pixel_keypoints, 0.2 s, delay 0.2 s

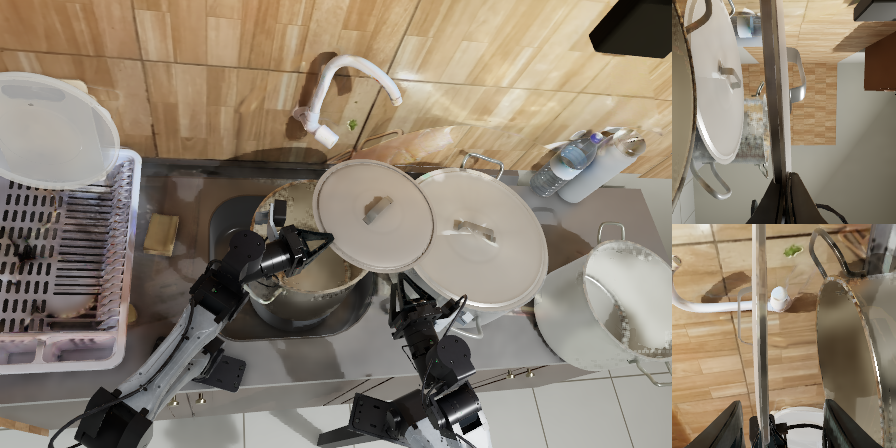R 125 117 972, -29 -83 47, -23 54 81, 40. L -19 29 964, 87 -30 39, 23 -45 -86, 3. Camera 1161, 22 -43 -88

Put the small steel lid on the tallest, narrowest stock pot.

R582652507563562518558568484 L432553500492520503489526497
